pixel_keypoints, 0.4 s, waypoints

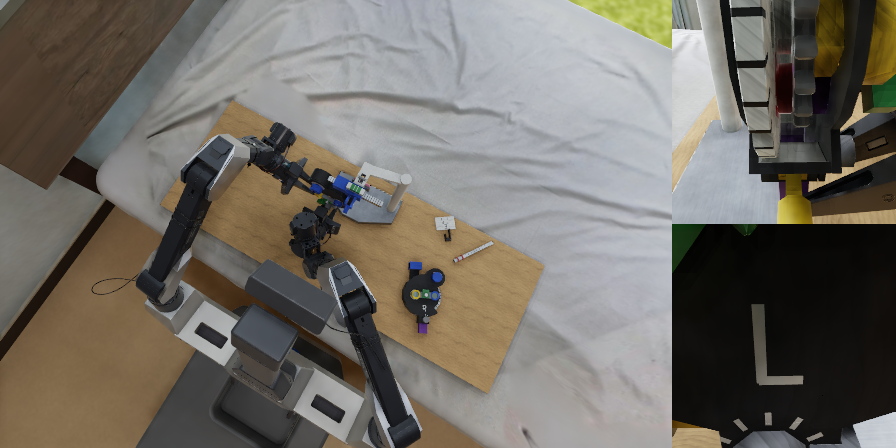R -12 -58 1172, 43 -67 61, 89 45 -13, 24. L -64 -101 1152, 76 50 41, -46 86 -20, 15. Camera 1229, 0 -23 -97

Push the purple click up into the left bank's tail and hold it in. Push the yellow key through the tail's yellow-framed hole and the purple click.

R478512501493469499499474502 L448418500480456500483448498
